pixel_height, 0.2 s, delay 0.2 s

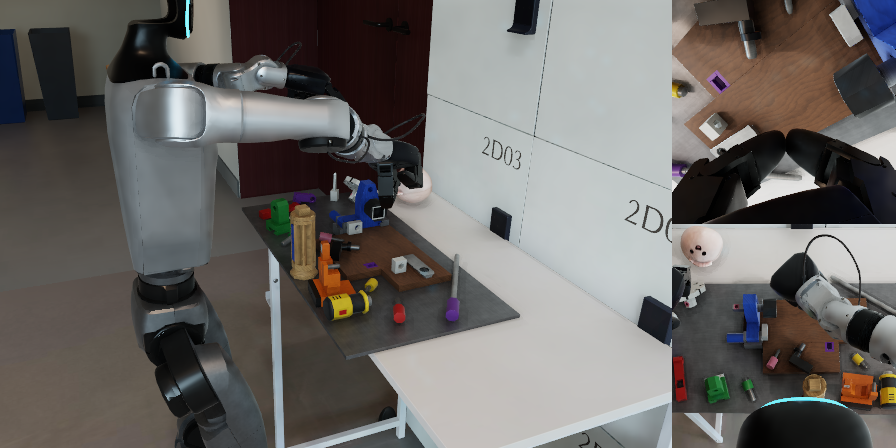R 101 419 1035, 8 98 -18, 25 15 95, 0, tips -13 84 122, -12 91 121, -50 44 58. L -32 316 1205, 17 99 1, 98 -17 12, 37, tips 11 60 124, 12 105 131, 46 41 54. Camera 514, 0 40 92, 100 -1 0

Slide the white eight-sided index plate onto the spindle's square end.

R394216079497497495500t500500500m500500500 L319125199500500500505t500501500i500500500
